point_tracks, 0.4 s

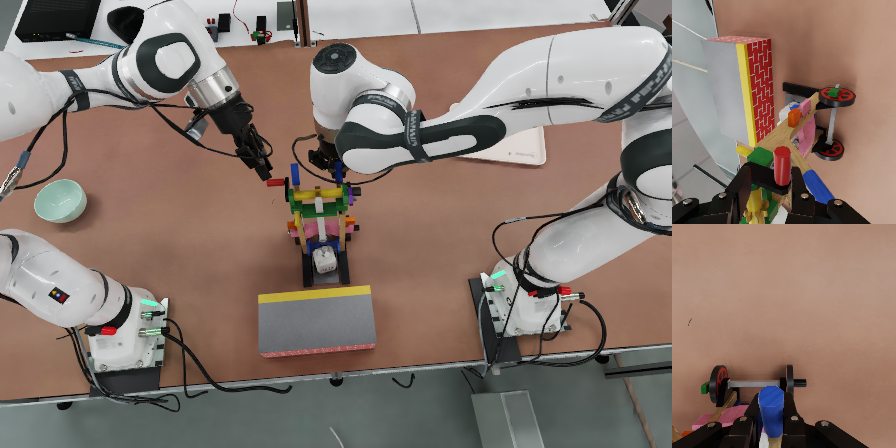R 6 -125 931, 3 38 92, 100 -9 0, 19. L -156 -119 860, 40 73 55, -7 -57 82, 36. Camera 1050, -1 -42 -91
0: (337.0, 143.0, 0.821)
1: (330.3, 172.6, 0.931)
2: (346.6, 171.1, 0.931)
10: (236.3, 123.0, 0.795)
11: (266.5, 164.8, 0.883)
12: (264.6, 176.4, 0.837)

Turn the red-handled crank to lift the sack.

0: (338.0, 144.6, 0.823)
1: (334.8, 173.4, 0.934)
2: (343.2, 172.6, 0.934)
10: (243.0, 132.7, 0.814)
11: (272.0, 172.6, 0.903)
12: (270.2, 184.4, 0.857)
